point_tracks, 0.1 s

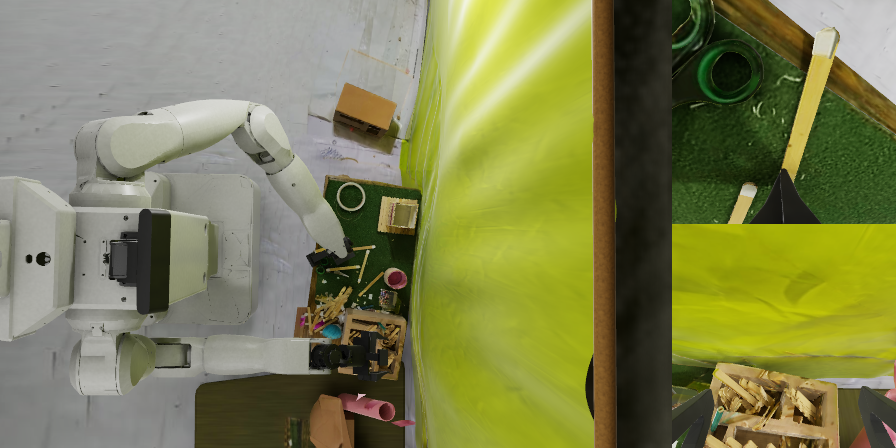R 139 376 1743, 79 12 60, -2 99 -17, 89. L 7 72 1985, -1 3 100, -47 -88 2, 0. Base. Camera 1999, 1 -2 -100
0: (351.9, 356.0, 1.671)
1: (384.6, 336.1, 1.752)
2: (384.4, 375.0, 1.734)
10: (338.6, 246.4, 1.865)
11: (336.7, 243.3, 1.985)
12: (339.6, 248.7, 1.985)
base: (0.000, 0.000, 0.000)

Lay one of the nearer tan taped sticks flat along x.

0: (351.9, 356.0, 1.671)
1: (384.5, 336.1, 1.752)
2: (384.3, 375.0, 1.734)
10: (338.0, 246.4, 1.864)
11: (336.1, 243.2, 1.984)
12: (339.0, 248.6, 1.984)
